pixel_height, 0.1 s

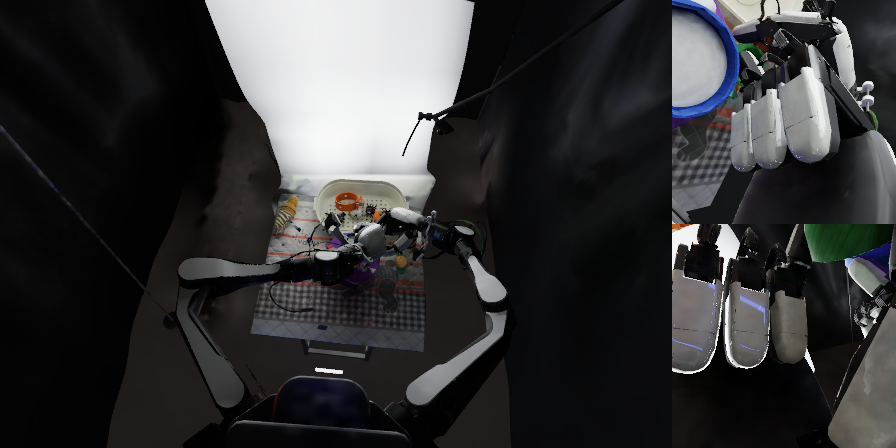R 140 1056 567, -85 17 -49, 50 0 -87, 47, tips 35 108 73, 37 36 78, 22 74 7, 37 72 -7, 50 71 -23. L 63 1011 540, -18 94 29, 87 1 50, 77, tips 20 -123 81, 20 -20 83, 19 -76 9, 34 -74 0, 49 -77 -18. Camera 1162, 1 86 52, 100 -1 0

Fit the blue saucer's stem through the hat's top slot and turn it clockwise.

R379244107500500500453t500500500 L355242178501499500516t499496500i499503500
